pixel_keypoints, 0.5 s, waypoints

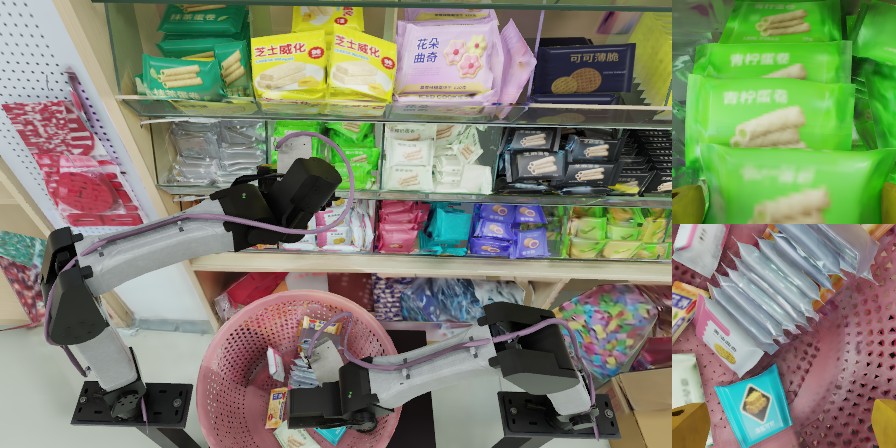R -4 309 920, -17 15 97, 86 -45 22, 72. L -66 -96 868, 2 -54 84, 100 1 -2, 75. Camera 954, 0 -59 -81

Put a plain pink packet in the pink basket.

R552680546515631543566616524 L451510426486453435432451436
